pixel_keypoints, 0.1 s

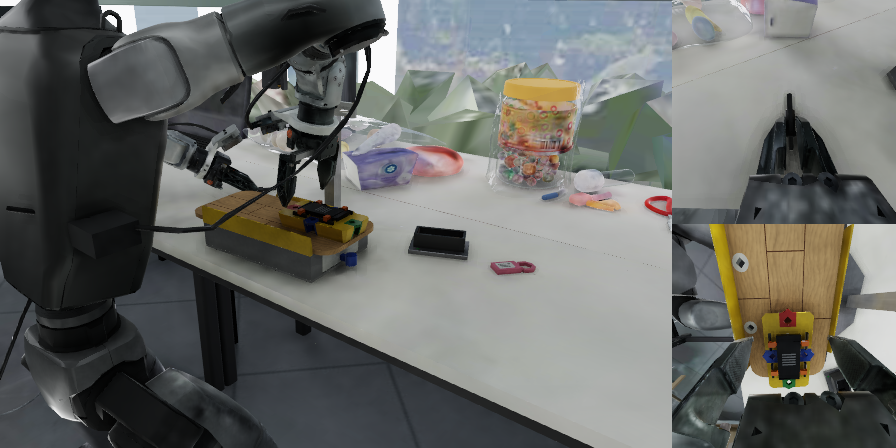R -44 -48 787, -14 86 49, 58 -33 74, 82. L -165 -74 1076, 81 39 43, 29 37 -88, 10. Camera 359, 0 -92 -38

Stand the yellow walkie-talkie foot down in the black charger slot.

R478356515445489508490457512 L360392494417435499416432490
